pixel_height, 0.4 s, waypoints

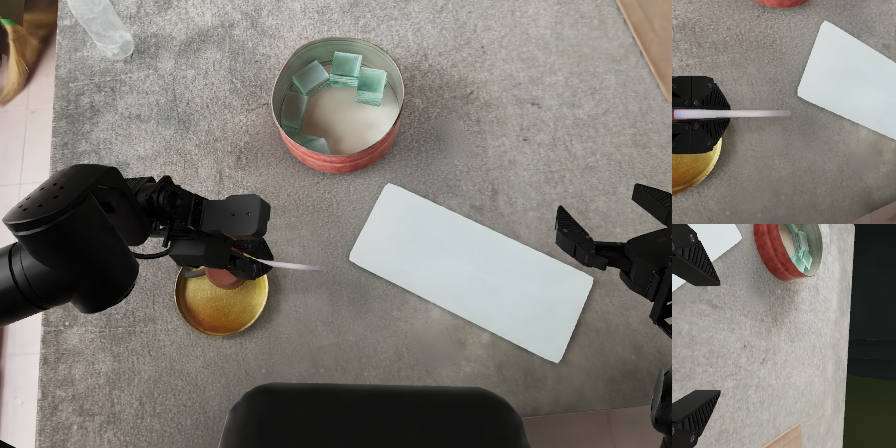R 338 697 227, -23 60 77, 96 1 28, 108. L -137 769 150, 35 93 -4, -11 -1 -99, 9. Camera 854, -3 96 26, 100 3 0

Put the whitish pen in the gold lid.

L201289070501486503491
